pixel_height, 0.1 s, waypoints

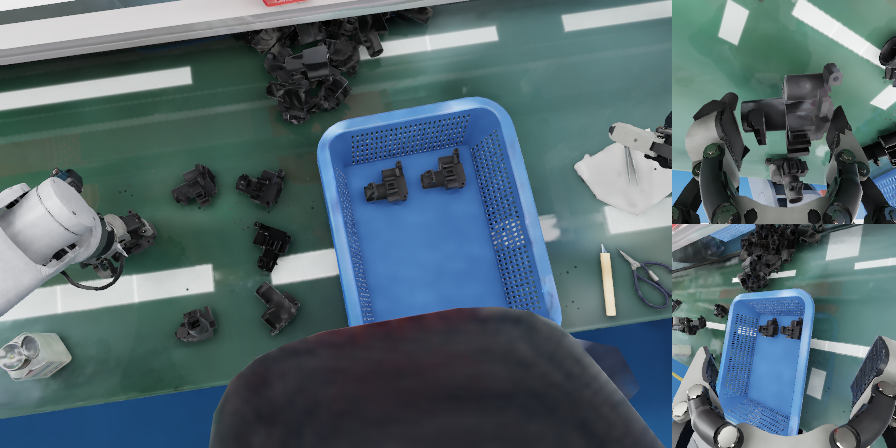R 359 687 256, -58 53 61, 80 52 30, 121. L -326 955 149, 10 99 6, 79 -11 60, 72. Camera 1007, 0 98 19, 100 0 0

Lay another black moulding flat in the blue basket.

R638121320500500500500 L204251159501516498459
